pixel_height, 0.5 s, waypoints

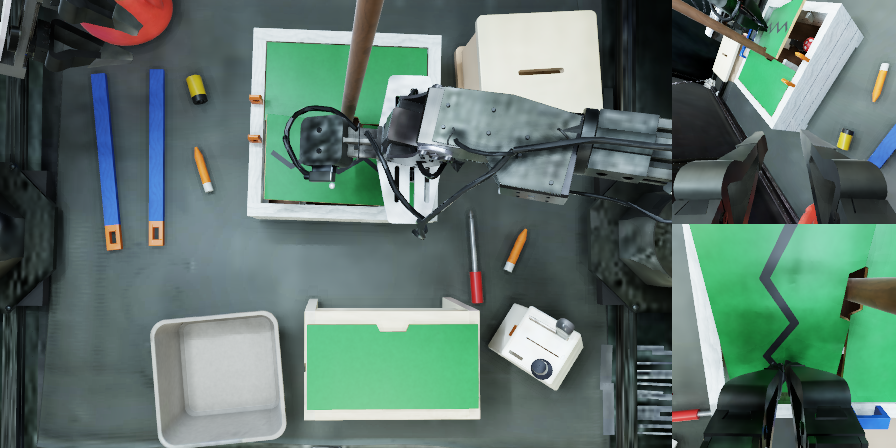R 92 591 91, -3 100 1, 3 -1 100, 0. L -203 505 204, 80 60 -3, -55 70 -45, 29. Camera 701, 3 100 3, 100 -3 0

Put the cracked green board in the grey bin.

R395171081499499496500 L181099180519527474501
